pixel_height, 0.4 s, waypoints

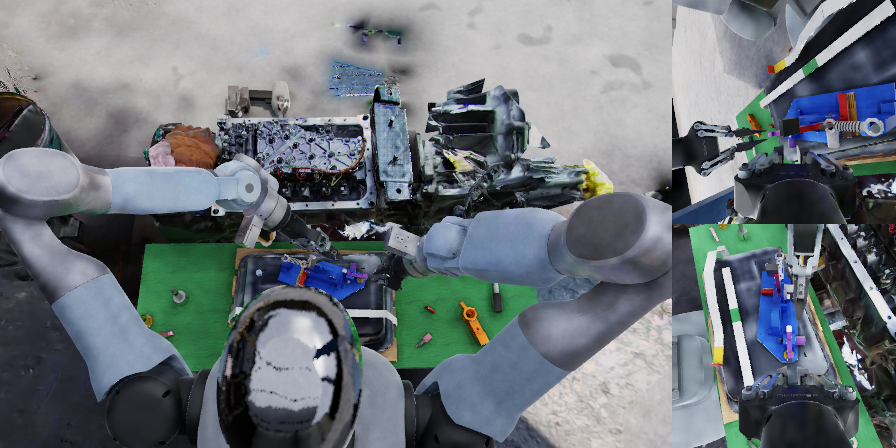R 100 1092 328, -36 93 10, 29 1 96, 15. L 18 1081 366, 68 68 -26, -60 73 33, 20. Camera 1726, 1 92 38, 100 -1 0

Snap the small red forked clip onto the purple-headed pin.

R406291594491520488499 L316239720527540471494
